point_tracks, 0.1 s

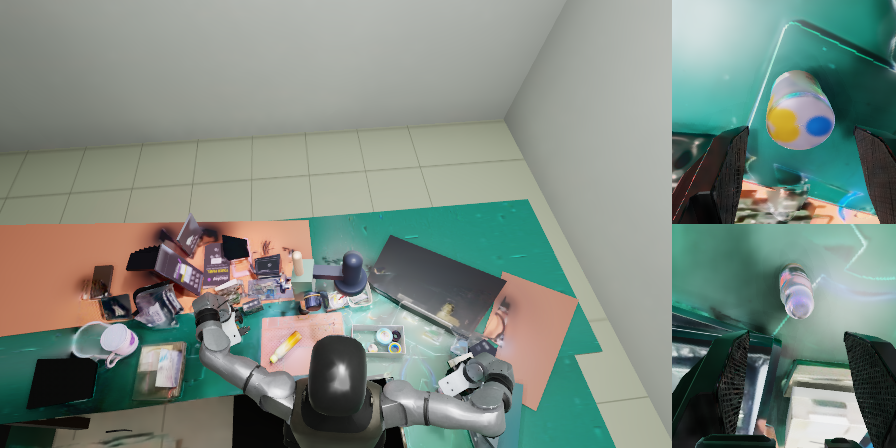R 339 463 1030, -20 60 77, -44 -76 48, 44. L -333 331 1145, -1 54 84, -89 38 -26, 52. Camera 1199, 2 -53 -85
0: (474.4, 373.2, 0.937)
1: (460.4, 395.9, 1.015)
2: (447.1, 374.1, 1.046)
10: (222.1, 315.0, 1.045)
11: (220.9, 332.6, 1.136)
12: (242.5, 322.5, 1.154)

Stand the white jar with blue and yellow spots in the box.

0: (474.4, 373.2, 0.937)
1: (460.4, 395.8, 1.015)
2: (447.2, 374.3, 1.045)
10: (222.9, 315.1, 1.049)
11: (221.3, 332.6, 1.141)
12: (242.9, 322.6, 1.159)
